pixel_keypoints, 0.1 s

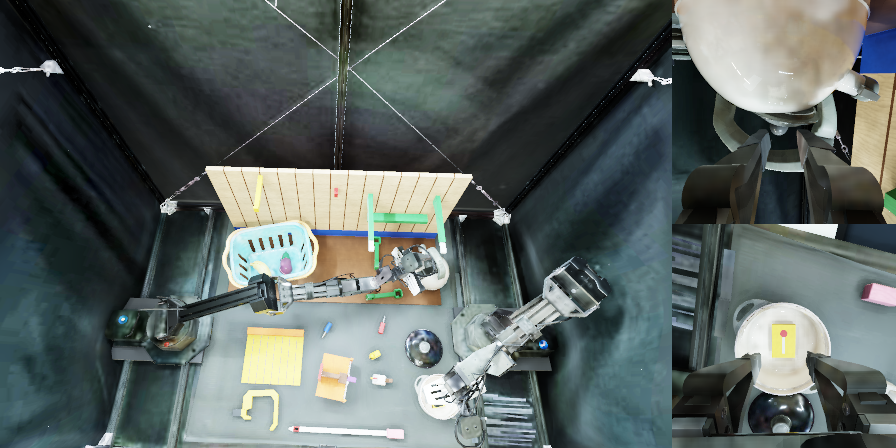R 292 464 1037, 1 62 79, -98 15 -10, 43. L 300 118 1203, 91 -27 33, -39 -83 39, 21. Camera 1228, 2 -44 -90

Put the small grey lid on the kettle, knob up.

R618737500620752501596760500 L563575502593551501598564504
